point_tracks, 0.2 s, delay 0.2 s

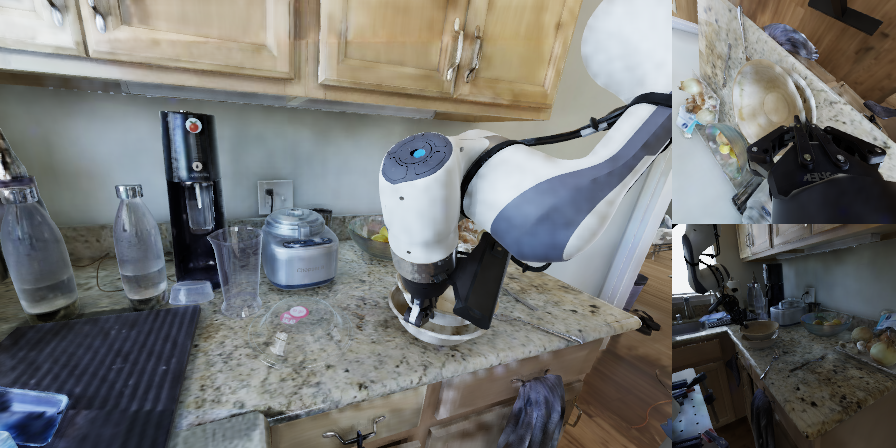R 174 161 511, 29 66 69, -53 71 -46, 8. Camera 398, 5 -95 -31
0: (425.1, 276.0, 0.428)
1: (432.0, 303.8, 0.518)
2: (426.3, 316.7, 0.505)

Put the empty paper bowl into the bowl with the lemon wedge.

0: (420.0, 285.0, 0.432)
1: (426.1, 313.0, 0.520)
2: (421.5, 323.2, 0.510)
